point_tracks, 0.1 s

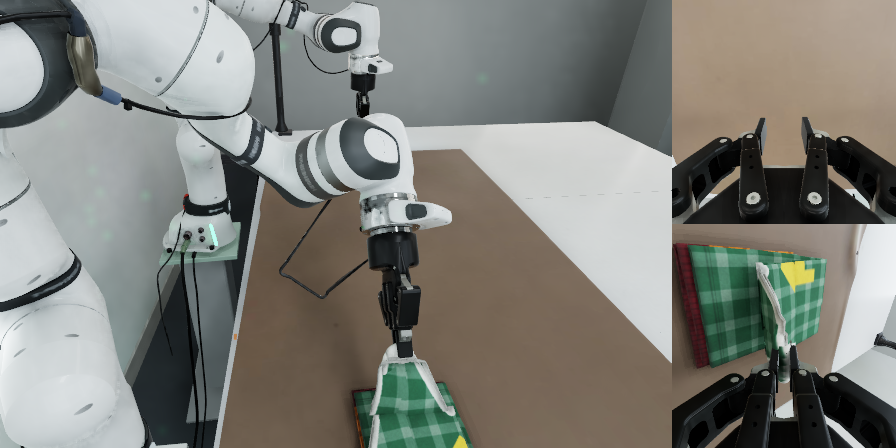R 95 177 610, 7 98 -21, 14 -22 -97, 12. L 81 -308 1348, 0 87 49, 5 49 -87, 41. Camera 595, 0 -87 -49
0: (394.1, 264.2, 0.635)
1: (399.5, 347.3, 0.625)
2: (406.0, 348.7, 0.595)
10: (362.9, 87.1, 1.290)
11: (362.8, 129.0, 1.322)
12: (360.8, 123.5, 1.375)

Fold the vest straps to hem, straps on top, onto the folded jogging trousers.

0: (390.4, 272.1, 0.678)
1: (400.5, 350.7, 0.652)
2: (403.9, 350.4, 0.633)
10: (362.8, 87.0, 1.289)
11: (362.7, 129.0, 1.322)
12: (360.7, 123.4, 1.375)
